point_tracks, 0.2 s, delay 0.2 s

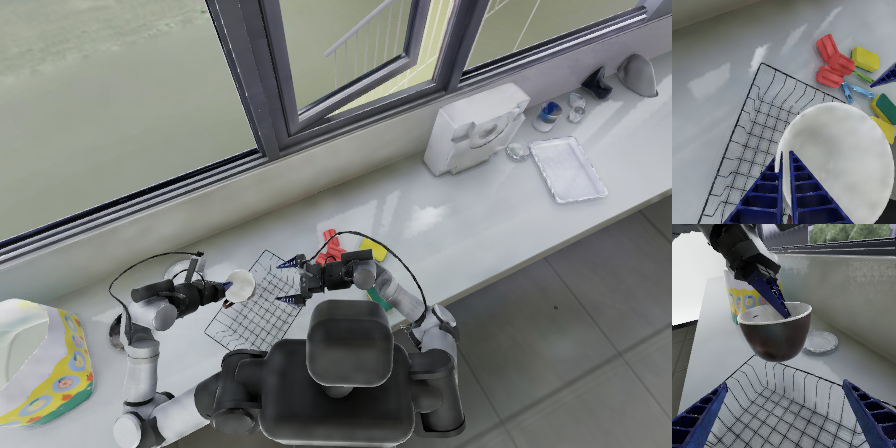R -184 187 1092, -98 13 13, -4 -85 52, 103. L -342 190 1091, 43 -15 89, 90 4 -43, 8. Camera 1326, -2 -44 -90
0: (315.0, 278.4, 1.076)
1: (277.6, 301.1, 1.060)
2: (279.4, 264.7, 1.124)
10: (199.6, 295.8, 0.984)
11: (232.6, 283.7, 1.085)
12: (225.9, 282.7, 1.097)

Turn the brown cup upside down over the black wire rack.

0: (311.7, 278.5, 1.077)
1: (274.9, 302.5, 1.059)
2: (275.5, 266.1, 1.123)
10: (202.5, 293.8, 0.984)
11: (235.0, 282.2, 1.085)
12: (230.3, 281.3, 1.094)
